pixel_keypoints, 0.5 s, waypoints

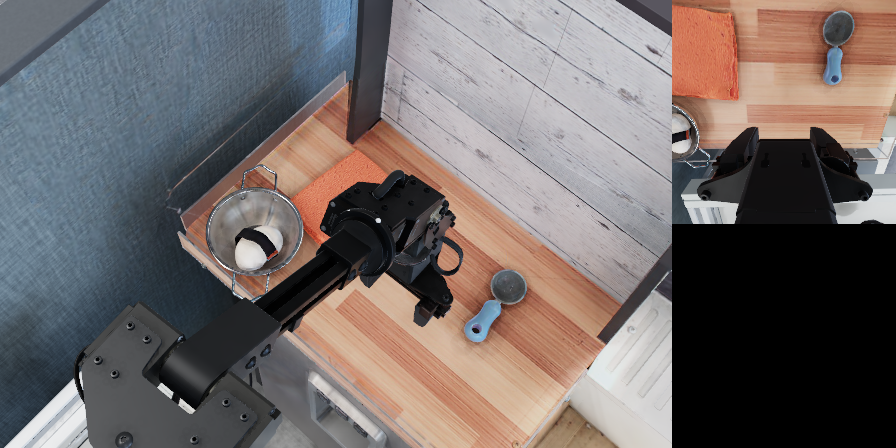R 56 60 811, -1 47 88, 75 58 -30, 49. Camera 853, 0 -42 -91

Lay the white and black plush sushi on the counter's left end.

R519475510488533510545602511
